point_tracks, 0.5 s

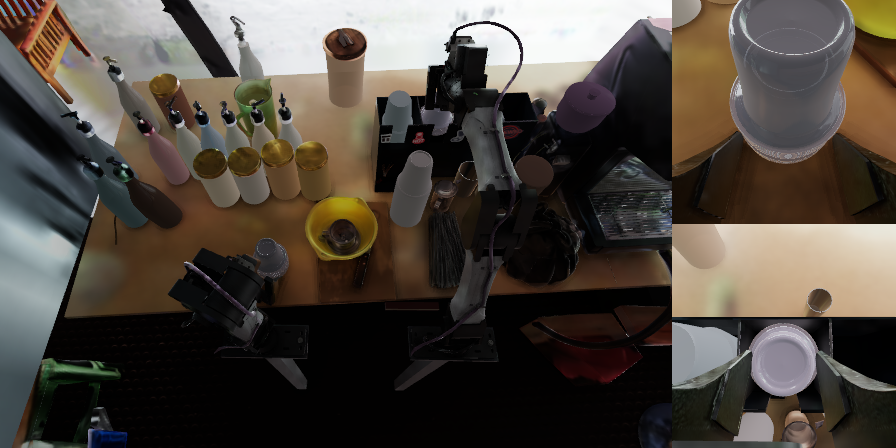R 269 -321 972, -1 -49 87, 100 -3 0, 61. L -191 127 1033, 46 -62 63, 88 41 -24, 87. Camera 986, -2 -48 -88
0: (455.8, 108.2, 0.867)
1: (426.3, 97.8, 0.972)
2: (458.3, 96.9, 0.972)
10: (237.1, 305.0, 0.957)
11: (281.8, 280.0, 1.020)
12: (248.7, 262.7, 1.046)

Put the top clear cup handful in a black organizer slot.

0: (451.9, 117.0, 0.904)
1: (424.9, 110.7, 1.014)
2: (453.0, 109.9, 1.014)
10: (237.3, 305.0, 0.957)
11: (282.0, 280.1, 1.020)
12: (248.7, 262.7, 1.046)
